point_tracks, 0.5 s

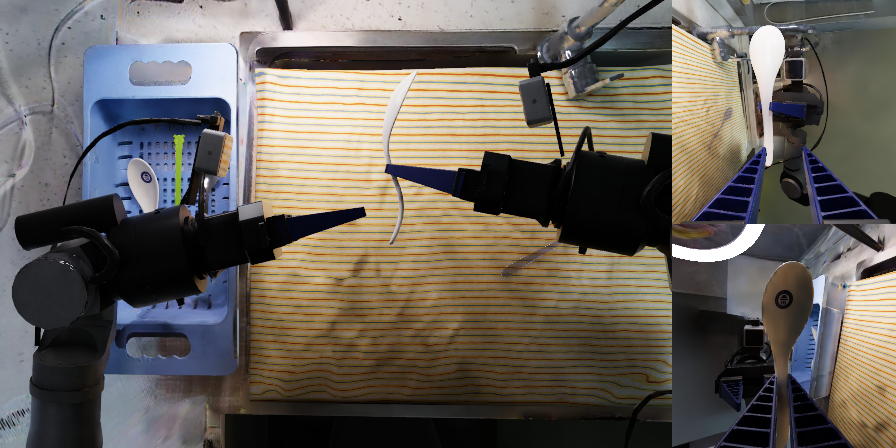R 60 -55 690, -94 -25 23, 25 -7 96, 12. L 18 -11 671, 96 -27 0, 0 0 -100, 38. Camera 870, -5 -4 -100
0: (517.8, 197.6, 0.662)
1: (393.7, 168.3, 0.674)
2: (399.2, 168.4, 0.705)
10: (234.5, 246.0, 0.672)
11: (355.0, 211.8, 0.642)
12: (353.7, 212.7, 0.700)

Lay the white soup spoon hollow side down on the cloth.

0: (503.1, 198.2, 0.667)
1: (381.0, 167.9, 0.666)
2: (381.2, 170.0, 0.686)
10: (251.2, 236.7, 0.677)
11: (371.3, 205.5, 0.644)
12: (371.4, 209.5, 0.701)
